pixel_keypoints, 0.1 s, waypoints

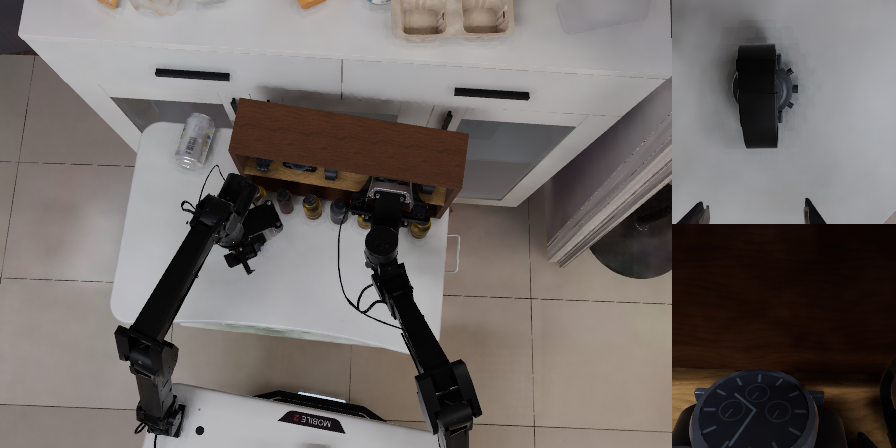R 114 -91 1299, 16 -90 40, 99 16 -3, 80. L -207 36 1309, -1 20 98, 44 88 -18, 43. Camera 1394, 0 -22 -98

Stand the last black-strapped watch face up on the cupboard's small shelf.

R548524497534439498579449497 L393512516409551514395507515
